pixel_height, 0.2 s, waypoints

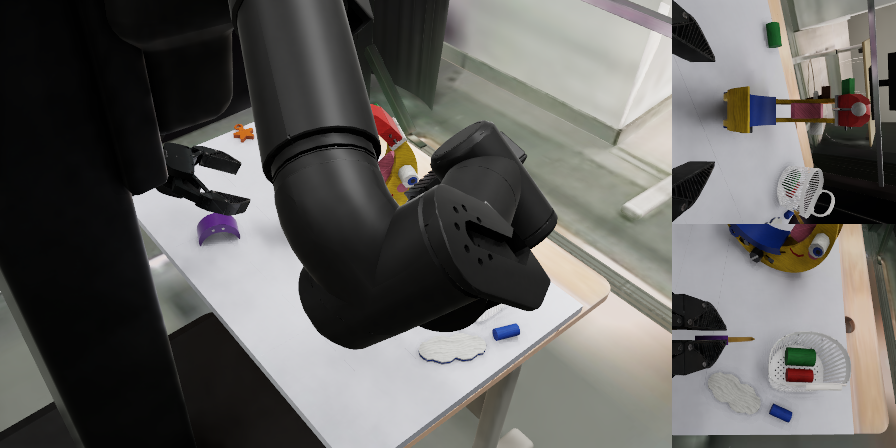R 141 723 705, 2 91 42, 66 30 -68, 11. L -147 765 919, 86 47 21, 24 0 -97, 99. Camera 898, 0 68 73, 100 0 0

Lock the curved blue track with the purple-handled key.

R432261175500500500489 L254187129500500500484
